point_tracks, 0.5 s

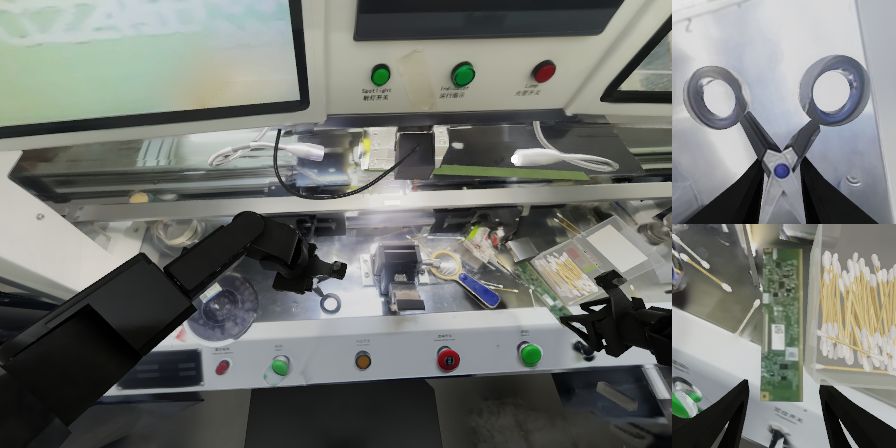R 485 182 602, -22 5 97, 89 -40 22, 55. L -58 128 652, 25 53 81, -22 85 -49, 27. Base. Camera 642, 0 -50 -87
0: (651.0, 332.8, 0.485)
1: (563.2, 323.3, 0.593)
2: (589.6, 305.8, 0.610)
10: (288.6, 258.5, 0.554)
11: (306.4, 292.8, 0.640)
12: (312.0, 272.4, 0.663)
base: (0.000, 0.000, 0.000)

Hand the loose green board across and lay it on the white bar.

0: (649.5, 332.5, 0.487)
1: (562.2, 323.1, 0.595)
2: (588.6, 305.7, 0.612)
10: (290.2, 257.3, 0.555)
11: (306.9, 295.8, 0.636)
12: (314.7, 267.3, 0.668)
